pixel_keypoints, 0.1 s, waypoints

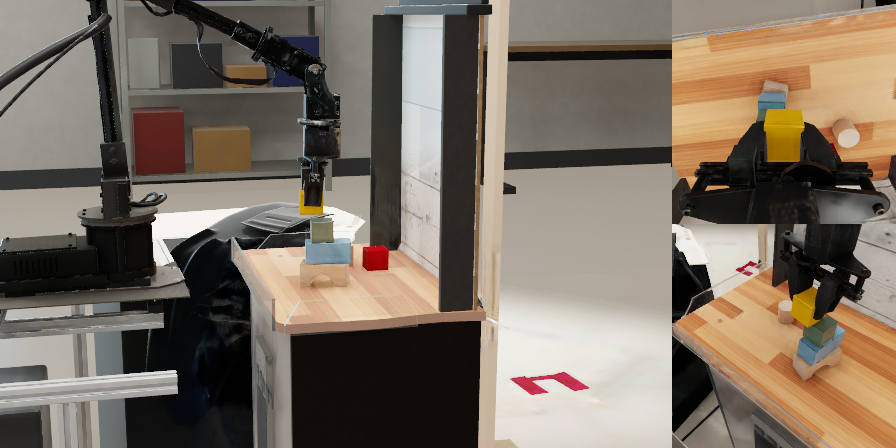R -32 -39 1377, -1 98 21, -10 -21 97, 28. Camera 357, -1 -98 -20

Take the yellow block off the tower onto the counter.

R456335523459469533458465513
